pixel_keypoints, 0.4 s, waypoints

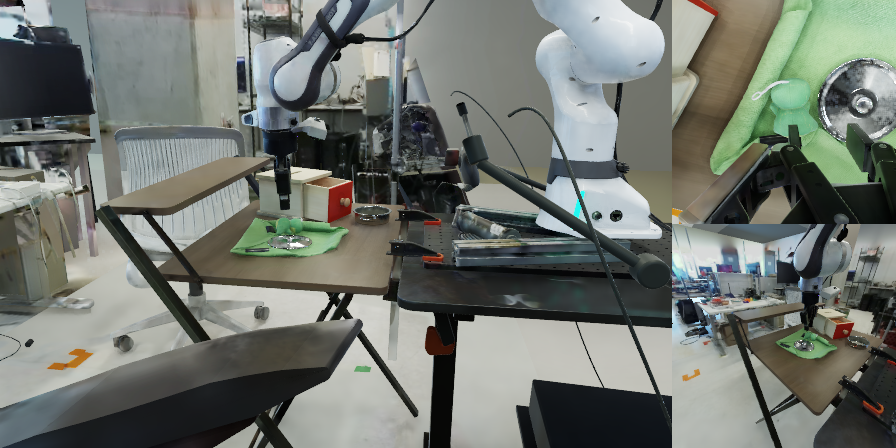R -115 -50 1179, 4 94 35, 9 34 -93, 43. Camera 355, 0 -96 -27

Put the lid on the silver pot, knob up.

R452402470453478467453490458
